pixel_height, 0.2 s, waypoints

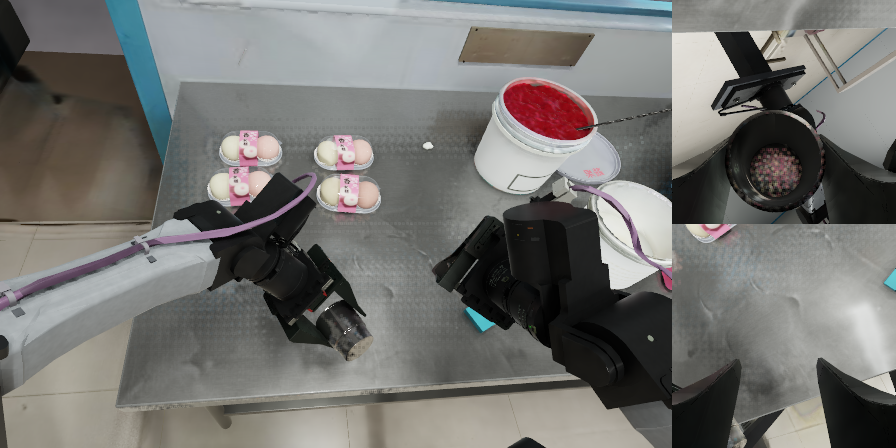R 217 475 251, -1 69 73, 86 38 -35, 57. L 66 547 208, 67 74 -9, 64 -50 59, 59. Camera 698, 9 82 57, 99 -11 0

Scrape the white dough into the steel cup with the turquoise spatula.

R461285191488504501499 L339328155518502506481
